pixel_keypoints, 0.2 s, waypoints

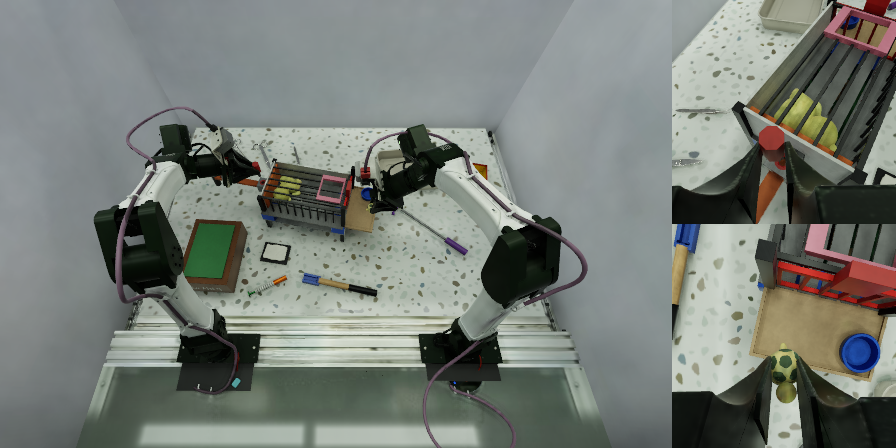R 96 -45 816, -72 32 62, -3 -90 44, 19. L -221 -150 848, 91 -20 37, 36 83 -42, 17. Camera 860, 0 -49 -87

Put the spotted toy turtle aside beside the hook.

R592484522554521517552511508 L376432508423428514421419506
